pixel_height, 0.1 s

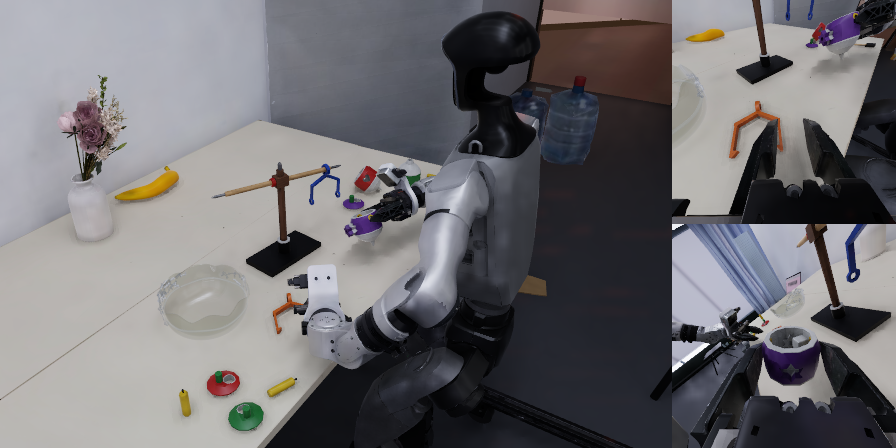R 65 620 1025, -84 10 -54, -42 50 76, 60. L -26 662 816, -10 36 93, 99 0 10, 27. Camera 718, 0 52 85, 100 0 0

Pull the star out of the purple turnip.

R370214108506490510484 L331285069509513497505
